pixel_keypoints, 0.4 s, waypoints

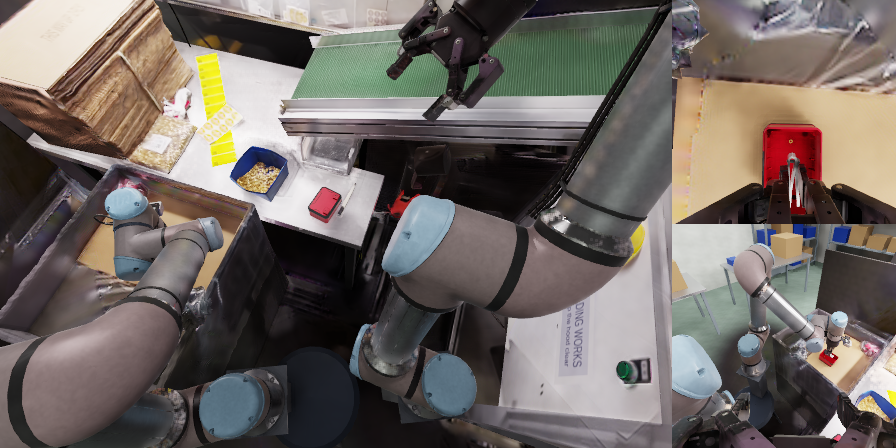R 101 -179 479, -61 61 50, -47 -79 40, 88. L -489 84 1000, -12 42 90, -95 -30 1, 12. Camera 998, -2 -44 -90

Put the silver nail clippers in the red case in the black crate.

R640198499592350500551278500 L326525531336546528343549528
